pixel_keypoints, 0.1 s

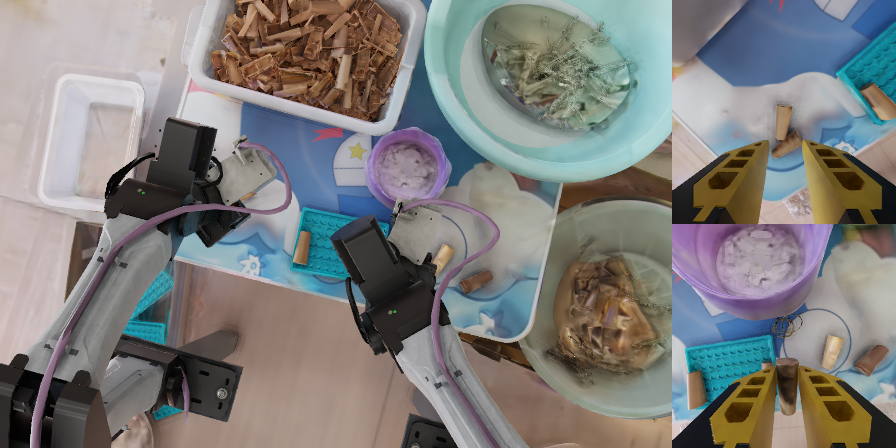R 88 39 895, 14 -30 94, 95 31 -4, 20. L -153 -35 910, 21 -8 97, 61 79 -7, 33. Camera 963, 0 -9 -100

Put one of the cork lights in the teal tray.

R551592504545535502565543503 L353459497406481495384429496
